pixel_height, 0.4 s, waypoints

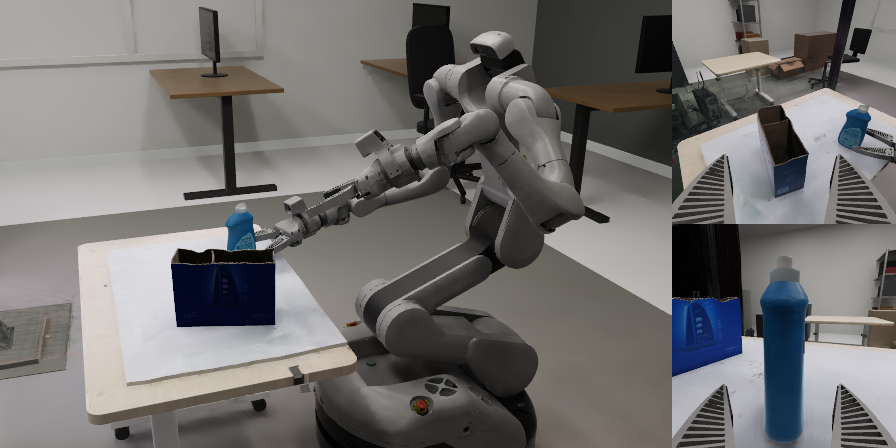R -249 763 1877, -76 15 -63, -63 0 77, 119. L -37 503 1509, -84 50 23, 27 0 96, 119. Base. Camera 817, 0 34 94, 100 0 0

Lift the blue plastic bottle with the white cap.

R239252054499499501460 L320204315 B500500500
